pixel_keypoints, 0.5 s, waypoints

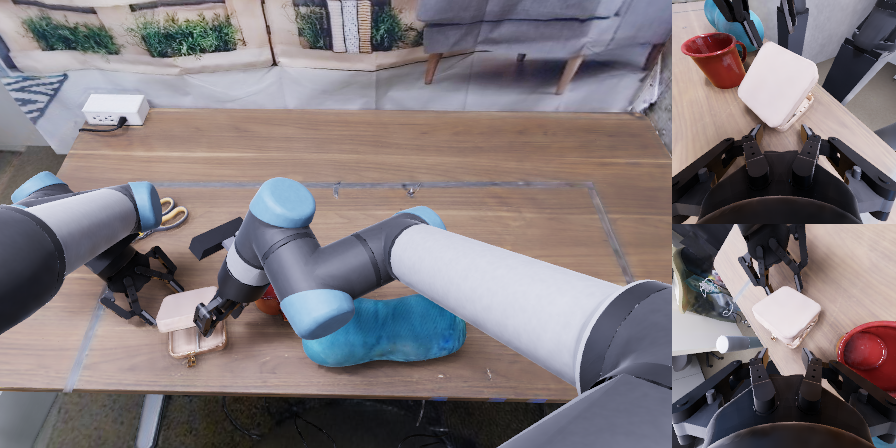R -188 156 740, -44 64 63, 58 -34 74, 52. L -320 151 841, 61 72 34, -53 68 -50, 60. Camera 795, 0 -58 -81

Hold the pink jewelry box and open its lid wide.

R405632454374685497401642476 L252567462303638489317608469
